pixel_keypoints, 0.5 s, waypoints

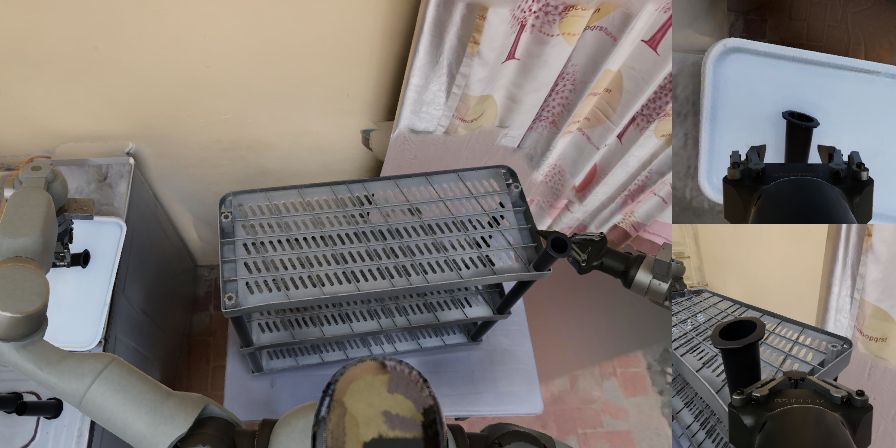R 412 17 1072, -74 -38 56, 63 -68 37, 0. L -651 73 1296, -23 46 86, 13 89 -44, 63. Camera 1510, 2 -45 -89

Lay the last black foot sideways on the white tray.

R762550500700518500705508500 L221506484230566484233515487
